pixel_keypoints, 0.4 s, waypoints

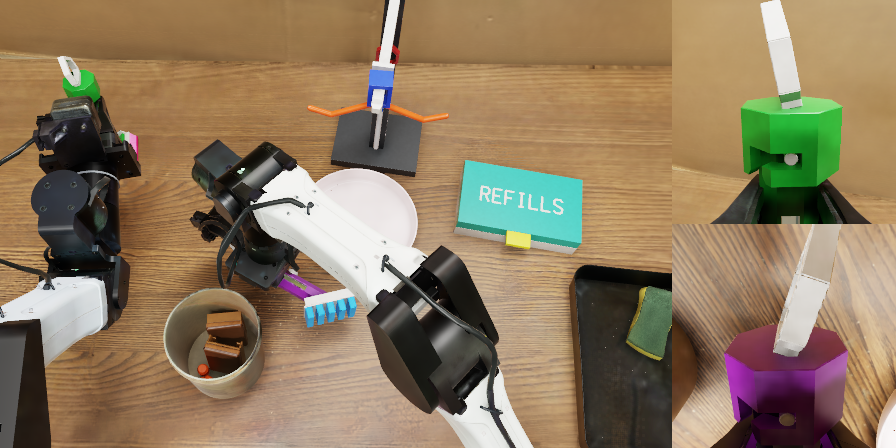R -91 68 863, -5 46 89, 51 -75 42, 24. L -306 -144 771, -19 -90 38, 98 -17 9, 24. Camera 867, 1 -46 -89

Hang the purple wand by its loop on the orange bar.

R508585411472582439484568424 L260455500264326498248330501
